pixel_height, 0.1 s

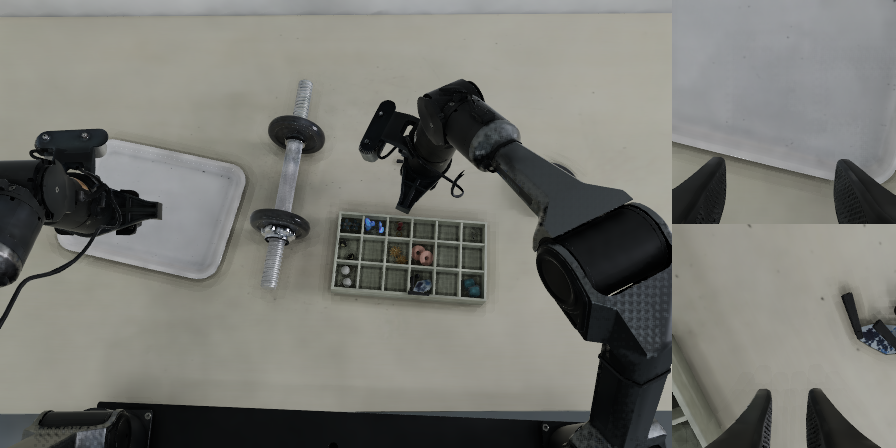R 116 793 383, -3 99 10, 44 -8 89, 17. L -301 707 284, 0 96 26, 100 0 -1, 50. Camera 855, -1 93 36, 100 1 0

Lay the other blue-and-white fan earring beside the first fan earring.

R419151065504469497499 L114216149500500500499
